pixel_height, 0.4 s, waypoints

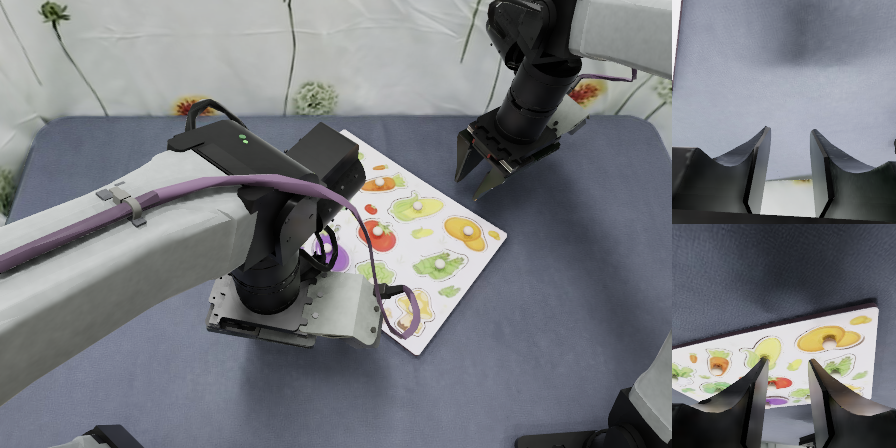R 207 523 375, -1 100 -1, 53 0 -85, 32. L -82 490 173, -1 100 -2, -19 -2 -98, 33. Camera 584, 3 86 50, 100 -4 0

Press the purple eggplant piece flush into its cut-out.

R498171086504497501501 L243312094500500500501
